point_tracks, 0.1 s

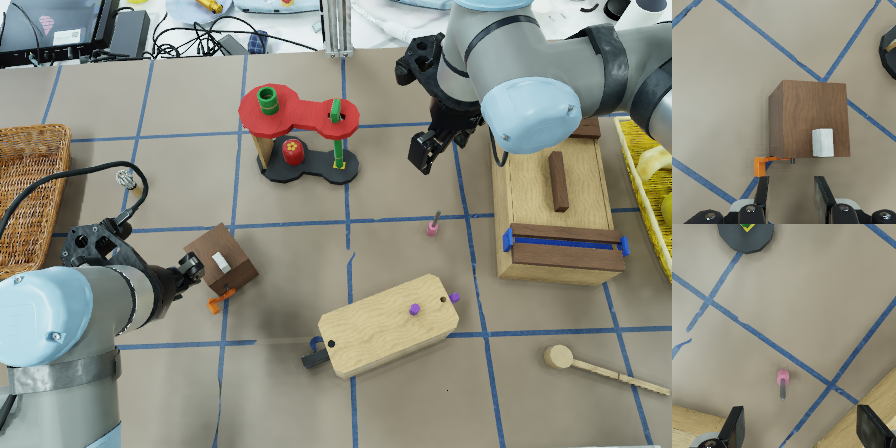R 171 -110 698, 4 41 91, 79 -57 22, 77. L -231 93 655, 4 6 100, 77 -64 0, 34. Camera 817, -4 -41 -91
0: (457.5, 107.4, 0.589)
1: (419.0, 172.5, 0.688)
2: (463.5, 140.3, 0.709)
10: (145.2, 293.6, 0.535)
11: (197.4, 274.3, 0.655)
12: (169.9, 296.9, 0.655)

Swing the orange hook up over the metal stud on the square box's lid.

0: (457.4, 107.5, 0.589)
1: (419.0, 172.6, 0.688)
2: (463.5, 140.3, 0.709)
10: (145.9, 319.4, 0.615)
11: (204.8, 299.2, 0.727)
12: (183.3, 319.9, 0.735)
